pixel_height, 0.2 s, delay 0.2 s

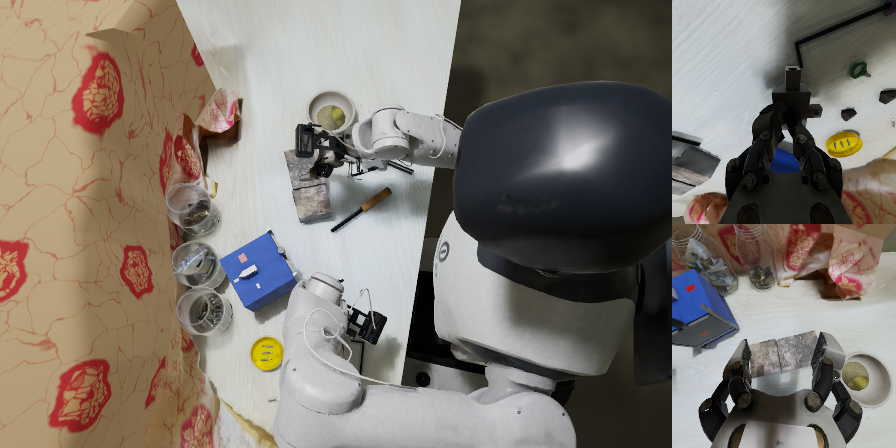R -83 1017 447, -82 58 -2, -2 0 100, 89. L 2 1145 80, 16 98 -8, -43 -1 -90, 4. Camera 1206, 0 96 27, 100 0 0

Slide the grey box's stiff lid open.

R319180176499478501451 L336318067501478500496
